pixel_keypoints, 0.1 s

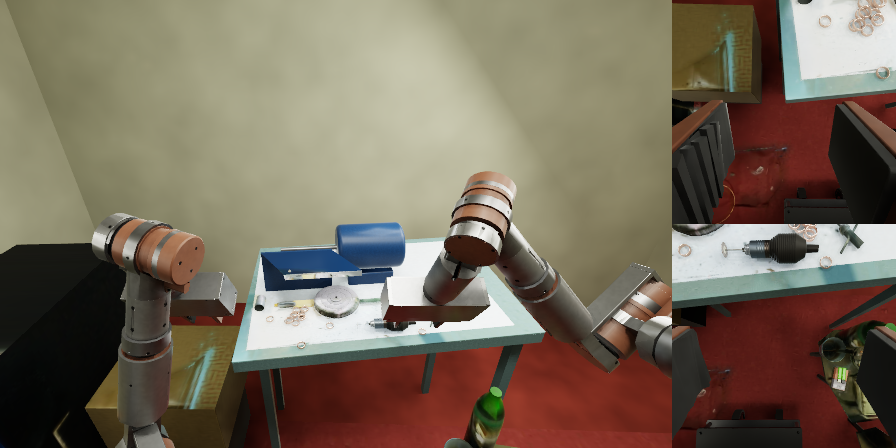R 147 173 584, 0 53 85, 100 0 0, 65. L -244 169 599, -1 54 84, 100 0 1, 41. Base. Head 0 26. Camera 618, 0 -89 -46

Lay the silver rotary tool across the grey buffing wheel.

R596608500558641500602641500 L345600500385635500355635500 B510499500
